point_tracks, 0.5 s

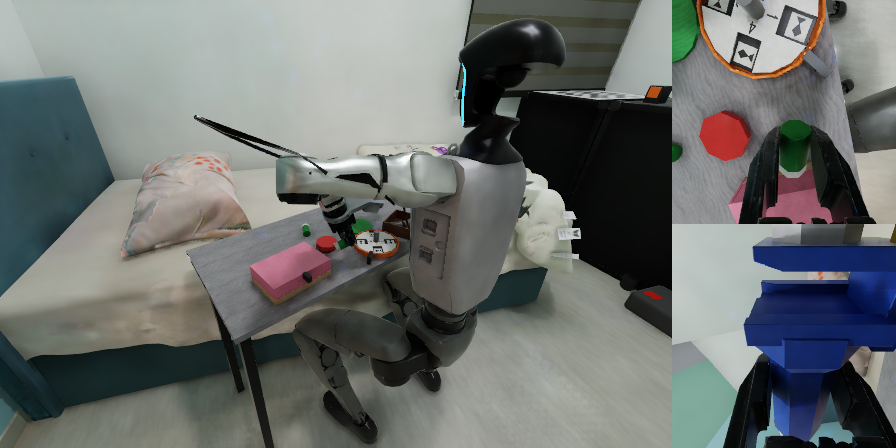R 90 -171 840, -65 -34 68, -15 93 33, 40. L 33 40 737, 27 66 70, 34 62 -71, 23. Camera 563, 0 -87 -49
0: (400.4, 174.3, 0.758)
1: (369.1, 154.2, 0.830)
2: (365.3, 175.0, 0.850)
10: (335.9, 206.7, 0.653)
11: (352.1, 245.5, 0.722)
12: (345.8, 234.4, 0.753)

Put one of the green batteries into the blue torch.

0: (400.4, 174.2, 0.758)
1: (367.9, 161.2, 0.837)
2: (366.6, 168.1, 0.843)
10: (328.6, 204.7, 0.652)
11: (349.2, 230.7, 0.743)
12: (344.9, 225.8, 0.755)
